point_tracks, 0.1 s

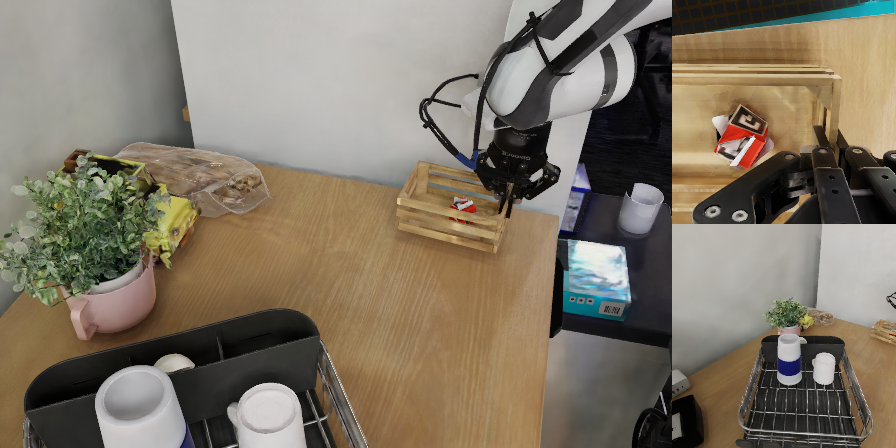R 257 -26 1077, -1 77 63, 93 25 -29, 6. Camera 736, 0 -76 -64
0: (520.2, 139.4, 1.001)
1: (497.9, 204.9, 1.081)
2: (515.2, 209.1, 1.073)

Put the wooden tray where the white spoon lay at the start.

0: (520.5, 145.4, 1.005)
1: (501.3, 210.2, 1.085)
2: (514.5, 213.2, 1.079)
